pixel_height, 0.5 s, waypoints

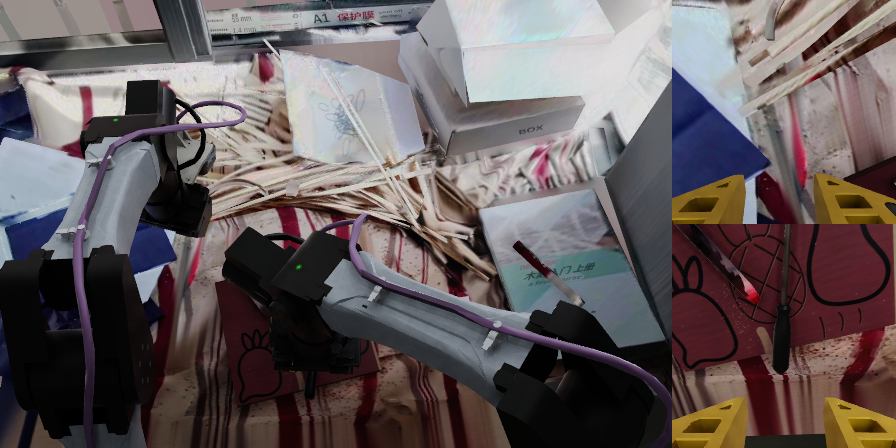R -27 772 232, -4 100 -2, 100 3 -3, 35. L -214 782 432, 0 99 16, 97 4 -26, 31. Camera 864, 0 88 48, 100 0 0

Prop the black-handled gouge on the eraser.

R310370057498506496501 L126242110500506501500
